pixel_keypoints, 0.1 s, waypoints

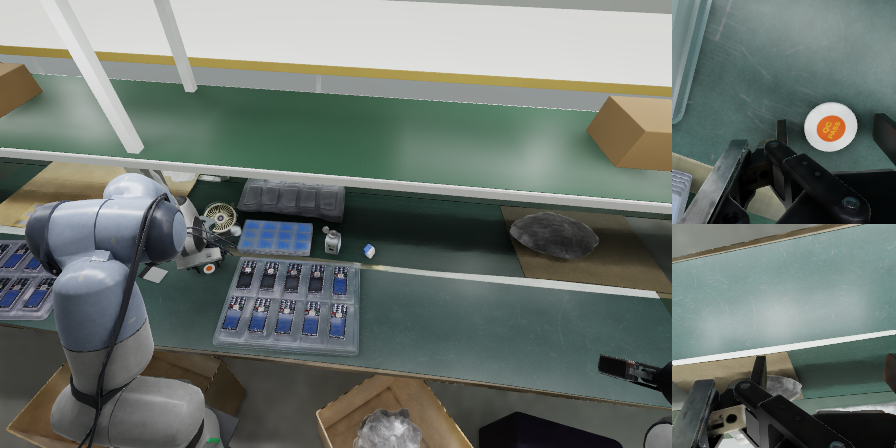R 532 269 564, 15 26 95, -95 -23 21, 88. L -473 164 1155, -2 66 75, -94 25 -24, 68. Camera 987, 2 -67 -75

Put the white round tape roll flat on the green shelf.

L364536501364569501384561499
